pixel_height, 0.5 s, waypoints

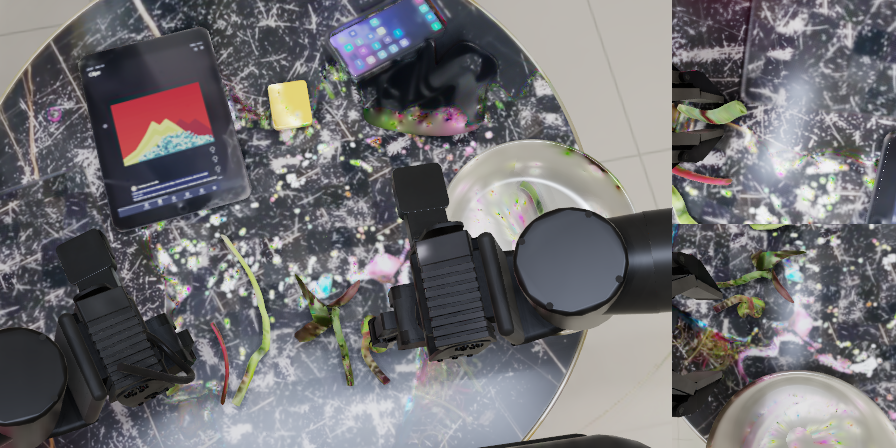R 92 802 125, 0 100 0, 99 0 16, 72. L -193 876 93, 0 100 0, 87 0 48, 29. Camera 892, 0 96 29, 100 0 0

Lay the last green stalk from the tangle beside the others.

R489295094501502500501 L166368016500500499484
